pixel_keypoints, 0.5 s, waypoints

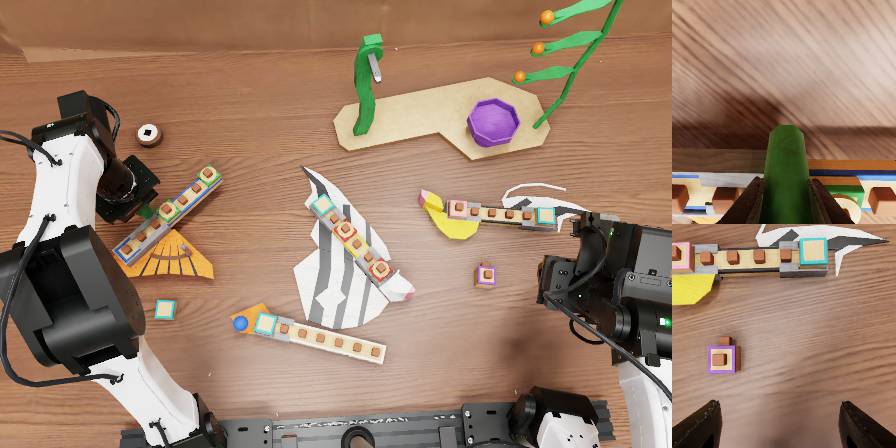R 332 73 733, 5 -14 99, 99 11 -4, 58. L -336 -29 862, -1 31 95, 68 -69 23, 22. Camera 888, 0 -34 -94

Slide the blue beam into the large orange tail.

R763606498700565498751574497 L288448544319484533311495539
